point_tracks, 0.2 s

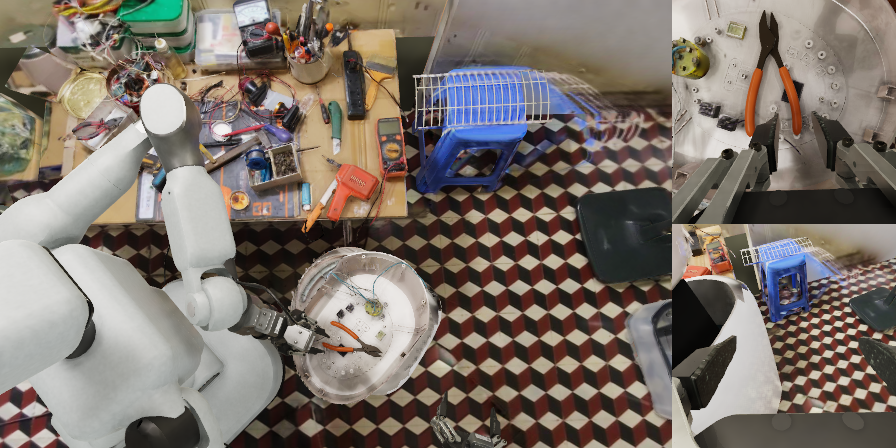R 278 367 949, 24 -64 73, 95 31 -4, 100. L -28 262 999, 60 40 69, -35 91 -23, 28. Camera 1290, 0 -23 -97
0: (467.4, 457.9, 0.861)
1: (441.5, 390.2, 0.952)
2: (497.0, 409.3, 0.947)
10: (286.4, 329.8, 0.916)
11: (319.5, 353.9, 0.993)
12: (327.2, 332.6, 1.004)

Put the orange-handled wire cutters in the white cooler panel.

10: (272.0, 325.6, 0.877)
11: (304.5, 360.2, 0.949)
12: (319.6, 320.6, 0.969)
